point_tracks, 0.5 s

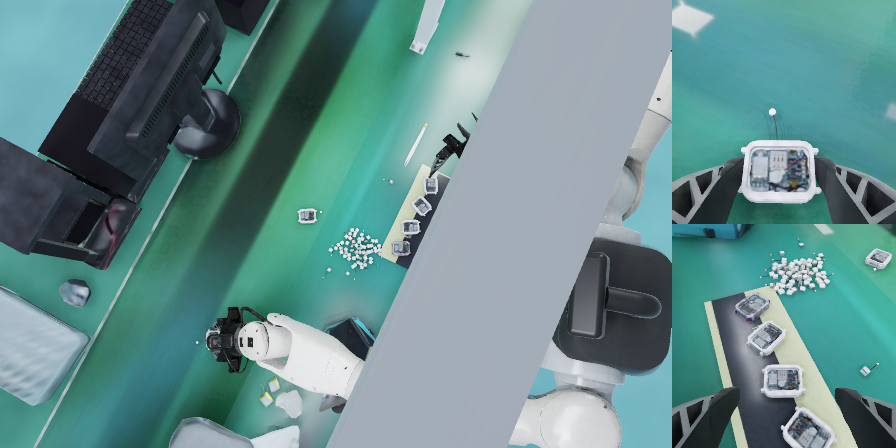R 260 -98 1265, -53 58 62, -67 -73 12, 65. L -293 282 1289, -65 14 75, -3 -99 15, 44. Camera 1336, 0 -15 -99
0: (479.6, 149.6, 1.192)
1: (457.1, 196.1, 1.261)
2: (432.5, 170.6, 1.270)
10: (241.2, 340.9, 1.199)
11: (216.0, 326.2, 1.294)
12: (216.0, 352.8, 1.285)

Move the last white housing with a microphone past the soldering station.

0: (479.5, 149.7, 1.191)
1: (457.2, 196.3, 1.260)
2: (432.2, 170.4, 1.270)
10: (240.8, 341.0, 1.201)
11: (215.6, 324.1, 1.297)
12: (215.8, 355.7, 1.285)
